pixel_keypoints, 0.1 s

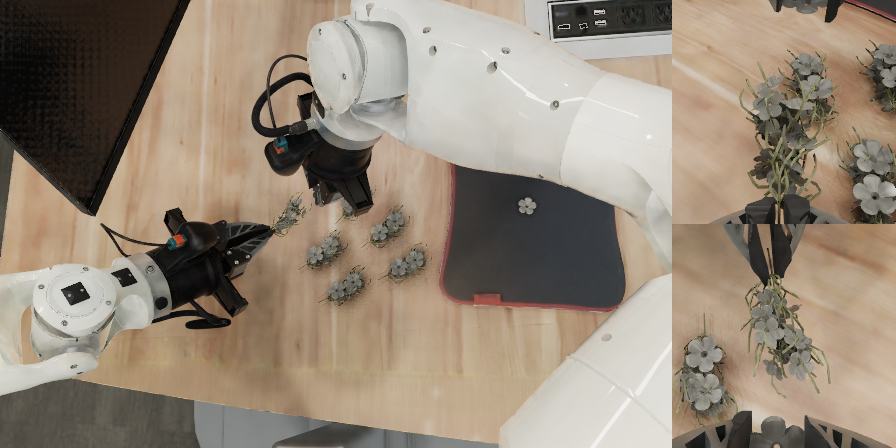R -17 -43 776, -22 41 88, -43 -85 29, 19. L -92 14 815, 71 -33 62, 60 75 -29, 3. Camera 842, -17 -23 -96

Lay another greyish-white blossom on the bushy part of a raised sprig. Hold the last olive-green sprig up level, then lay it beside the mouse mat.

R503368496484457501477436493 L345570500431526501423509499
